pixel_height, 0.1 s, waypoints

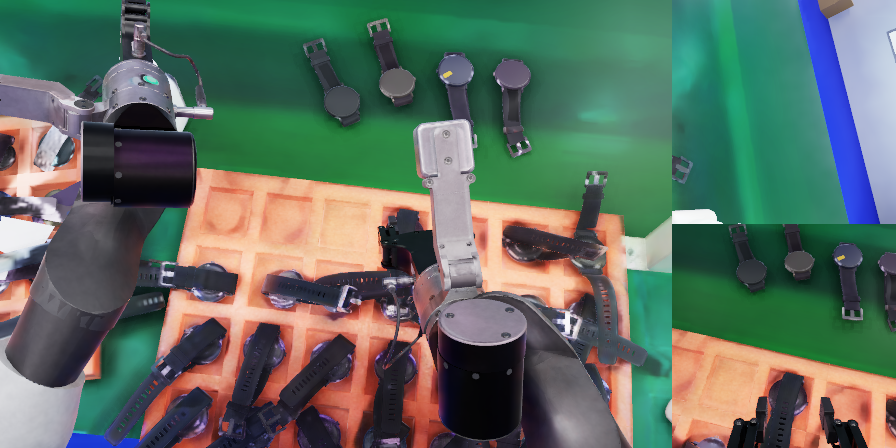R 87 663 250, -6 72 69, 100 -1 9, 43. L -204 585 441, -25 46 85, 20 -83 52, 70. Camera 769, 0 93 36, 100 0 0

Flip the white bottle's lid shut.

R417227107500500501499 L124040170500501499501
